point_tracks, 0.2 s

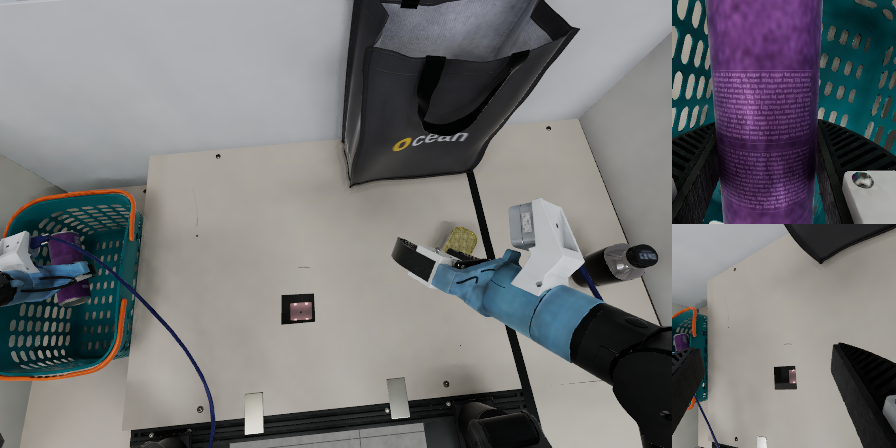R 120 38 436, -50 -29 82, 81 18 56, 89. L -568 119 738, -9 6 99, 93 -35 11, 55. Camera 880, -1 -34 -94
0: (516.7, 297.9, 0.338)
1: (399.6, 248.0, 0.406)
2: (455.8, 259.2, 0.466)
10: (29.8, 285.2, 0.619)
11: (91.7, 272.5, 0.742)
12: (56.6, 285.3, 0.734)

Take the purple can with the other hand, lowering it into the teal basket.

0: (516.7, 297.9, 0.338)
1: (399.3, 247.9, 0.406)
2: (456.0, 259.3, 0.467)
10: (59.5, 288.3, 0.683)
11: (111.9, 279.9, 0.805)
12: (82.7, 290.5, 0.798)
